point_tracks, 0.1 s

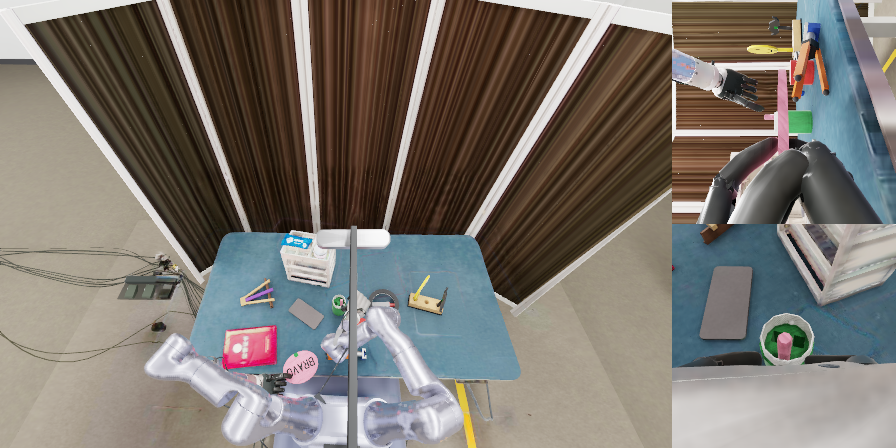R 43 331 1204, -58 12 80, 57 -65 51, 33, tips -14 95 116, -32 119 142, -31 74 86, -43 74 67, -58 71 57. L -166 581 1086, 84 -43 34, 0 62 79, 6, tips 16 99 108, 42 103 136, 34 77 77, 47 83 63, 62 81 51. Camera 1289, 0 -62 -79
0: (365.1, 305.5, 1.108)
1: (342.7, 307.4, 1.190)
2: (349.6, 297.4, 1.218)
3: (-0.014, 0.095, 0.116)
4: (-0.032, 0.119, 0.142)
5: (-0.031, 0.074, 0.086)
6: (-0.043, 0.074, 0.067)
7: (-0.058, 0.071, 0.057)
10: (263.2, 396.4, 1.046)
11: (292.8, 377.2, 1.096)
12: (292.0, 375.9, 1.076)
13: (0.016, 0.099, 0.108)
14: (0.042, 0.103, 0.136)
15: (0.034, 0.077, 0.077)
16: (0.047, 0.083, 0.063)
17: (0.062, 0.081, 0.051)

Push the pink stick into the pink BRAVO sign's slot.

0: (362.7, 305.2, 1.119)
1: (340.8, 307.1, 1.202)
2: (347.3, 297.6, 1.228)
10: (263.3, 396.4, 1.045)
11: (292.7, 377.1, 1.094)
12: (292.1, 376.1, 1.078)
